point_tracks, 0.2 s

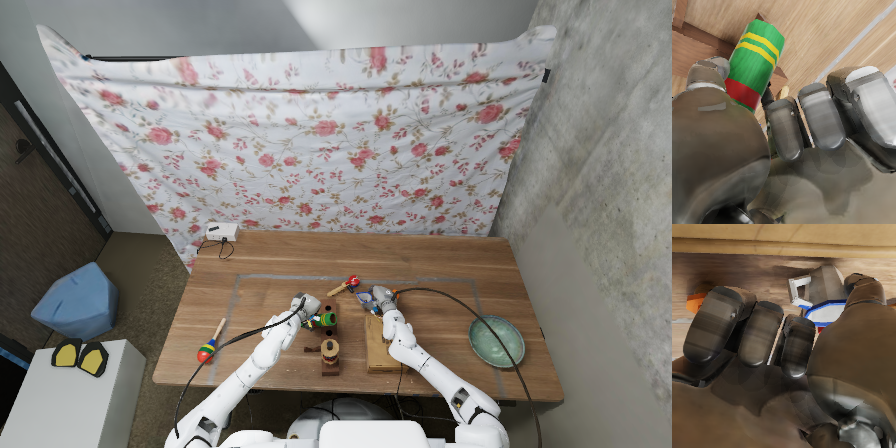R 127 315 1467, -37 45 81, -49 65 -58, 42, tips -61 -137 235, -59 -190 236, -29 -144 135, -8 -146 131, 11 -151 124. L -85 350 1279, -16 64 75, 9 -75 65, 35, tips -68 146 223, -72 195 225, -32 151 125, -12 153 123, 9 160 116. Camera 1332, 0 -67 -75
0: (380.8, 291.9, 1.370)
1: (370.2, 294.8, 1.485)
2: (363.6, 306.4, 1.449)
3: (-0.061, -0.137, 0.235)
4: (-0.059, -0.190, 0.236)
5: (-0.029, -0.144, 0.135)
6: (-0.008, -0.146, 0.131)
7: (0.011, -0.151, 0.124)
10: (316.4, 306.2, 1.189)
11: (313.3, 314.7, 1.297)
12: (311.3, 328.9, 1.261)
13: (-0.068, 0.146, 0.223)
14: (-0.072, 0.195, 0.225)
15: (-0.032, 0.151, 0.125)
16: (-0.012, 0.153, 0.123)
17: (0.009, 0.160, 0.116)

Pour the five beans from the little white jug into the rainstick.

0: (381.0, 291.5, 1.368)
1: (370.0, 295.0, 1.482)
2: (364.2, 305.3, 1.450)
10: (316.5, 305.3, 1.189)
11: (312.9, 318.4, 1.286)
12: (312.2, 323.6, 1.273)
13: (-0.068, 0.145, 0.223)
